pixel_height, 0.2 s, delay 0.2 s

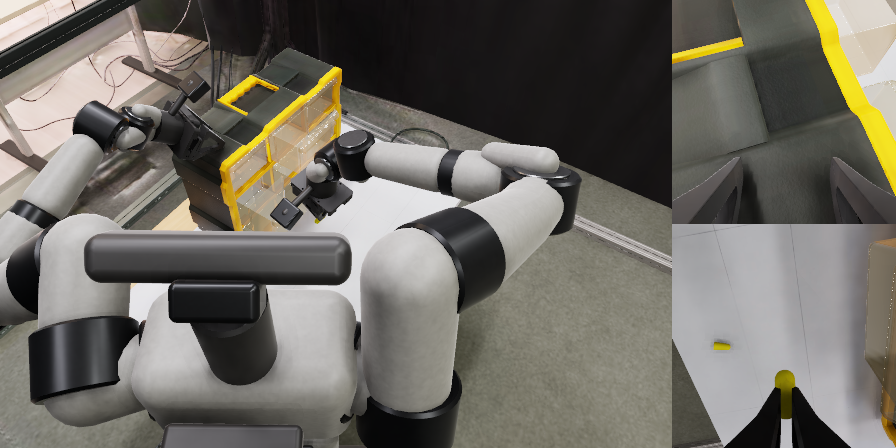R -27 777 637, -4 100 8, -73 -9 68, 5. L -236 678 749, 59 65 49, 63 2 -78, 46. Camera 1004, 0 78 62, 100 0 0

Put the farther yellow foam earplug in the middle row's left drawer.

R277191233506484504501 L212145310496500501501
